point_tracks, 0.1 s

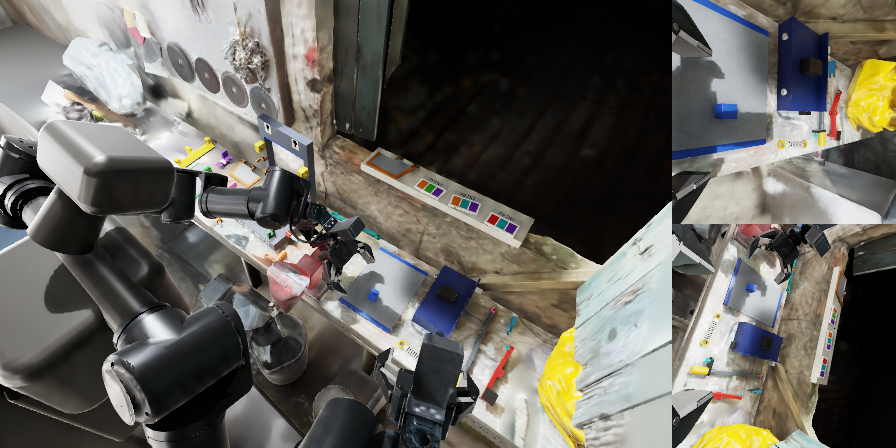R 146 221 582, 30 -23 93, 94 24 -24, 107. L 66 143 887, 61 76 21, -58 62 -53, 107. Camera 824, 0 -64 -77
0: (420.2, 414.6, 0.471)
1: (388.0, 348.5, 0.598)
2: (466.6, 374.6, 0.567)
10: (332.8, 245.6, 0.862)
11: (348.3, 300.9, 0.853)
12: (376.4, 264.8, 0.921)

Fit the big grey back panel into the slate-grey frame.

10: (332.8, 245.6, 0.862)
11: (348.8, 300.4, 0.855)
12: (376.1, 265.3, 0.919)
